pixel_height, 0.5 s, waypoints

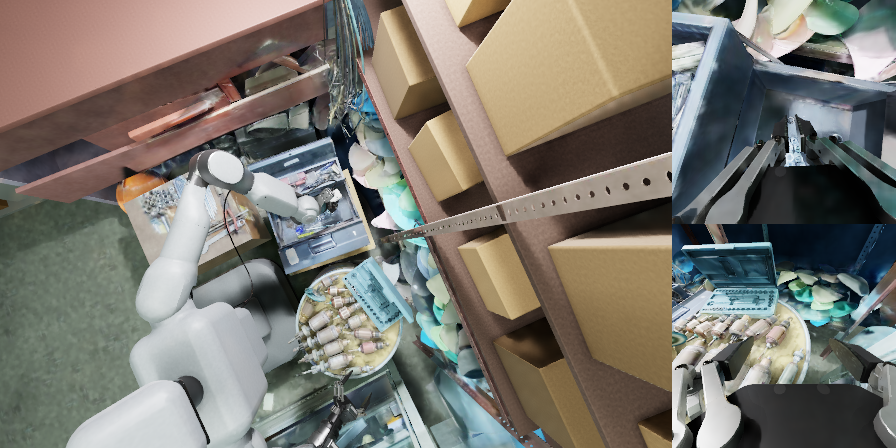R 90 1096 -469, 61 58 55, 65 3 -76, 100. L 1 1321 212, 35 90 25, 59 0 -80, 10. Camera 1230, 0 100 8, 100 0 0

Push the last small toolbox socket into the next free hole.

L331206051501538506493
